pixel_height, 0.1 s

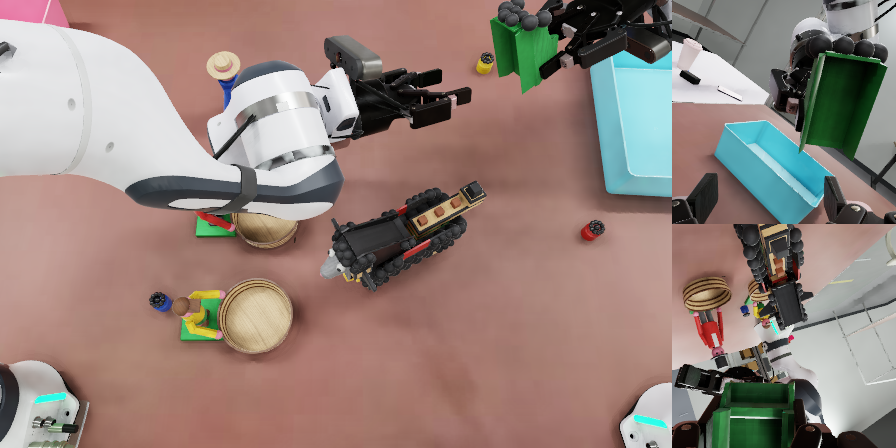R 262 577 464, -80 29 -53, 41 -38 -83, 49. L 156 618 456, 93 11 35, 36 -50 -78, 74. Camera 896, -2 93 36, 100 2 0

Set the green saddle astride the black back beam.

R521065299488505504459 L452085278500500500499
